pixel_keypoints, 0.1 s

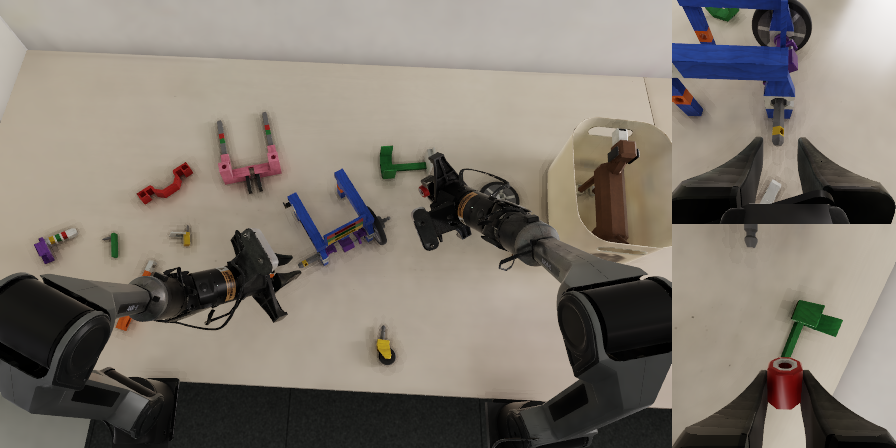R 174 -67 890, -32 -32 89, -39 -81 -43, 22. L -82 77 850, 66 -12 74, 50 80 -31, 25. Camera 878, 0 -37 -93

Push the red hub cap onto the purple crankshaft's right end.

R629475503594454497591441508 L399585500461581499448545500
